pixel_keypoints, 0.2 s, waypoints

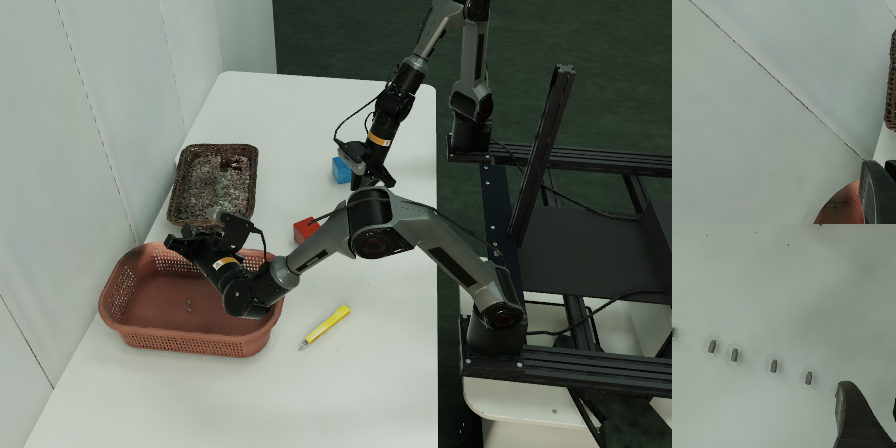R 54 -81 1389, -31 78 54, -57 -61 55, 22. L -272 13 1104, -59 -49 65, 62 25 74, 4. Camera 968, 1 -73 -69

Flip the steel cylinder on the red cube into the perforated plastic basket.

R536394501532465508522447512 L366575479344524480336519484
